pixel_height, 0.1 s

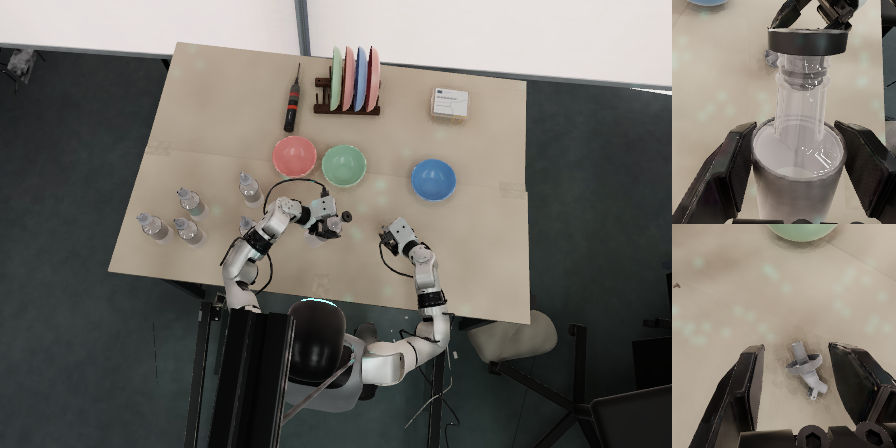R 146 1309 381, -49 58 65, 80 0 60, 44. L 2 1240 374, 77 64 -7, 7 -19 -98, 53. Camera 1367, 0 96 29, 100 0 0

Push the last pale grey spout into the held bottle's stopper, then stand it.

R391229062519489505501 L336226127500500500490
